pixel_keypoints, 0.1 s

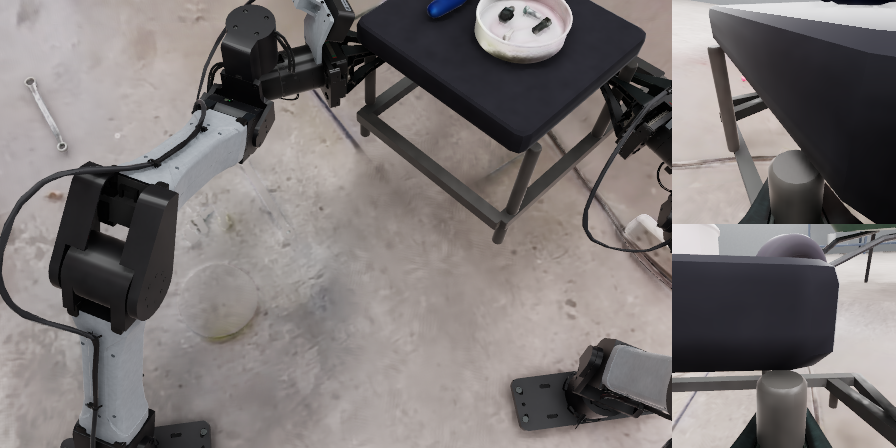R 344 -182 755, -58 -75 32, 81 -51 28, 15. L 58 -231 801, 94 -29 18, 34 79 -51, 15. Camera 883, -1 -36 -93

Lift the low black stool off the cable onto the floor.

R825338507740255499750240491 L425280436516230436509213424
